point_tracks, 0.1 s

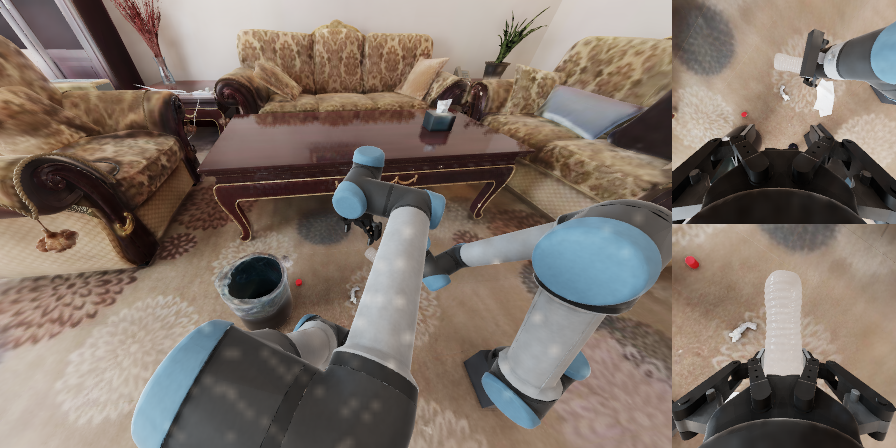R 229 196 944, -15 49 86, 76 -50 41, 53. L 76 41 716, -2 72 70, 76 46 -46, 85. Camera 972, 1 -74 -68
0: (398.0, 258.5, 0.840)
1: (381.6, 272.6, 0.929)
2: (392.5, 263.1, 0.959)
10: (362.1, 209.2, 0.632)
11: (371.4, 244.1, 0.692)
12: (346.4, 228.9, 0.740)

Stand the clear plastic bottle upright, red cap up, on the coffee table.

0: (401.9, 231.8, 0.807)
1: (387.2, 244.1, 0.909)
2: (390.3, 238.0, 0.923)
